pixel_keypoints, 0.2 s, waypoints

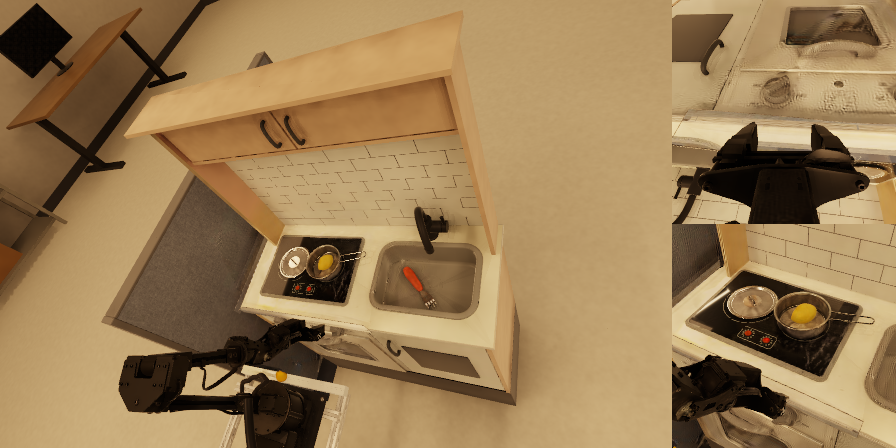R -58 246 888, 59 -8 80, -81 1 59, 55. Camera 844, -43 -53 -73

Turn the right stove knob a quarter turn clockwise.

R439685529491666511468662523
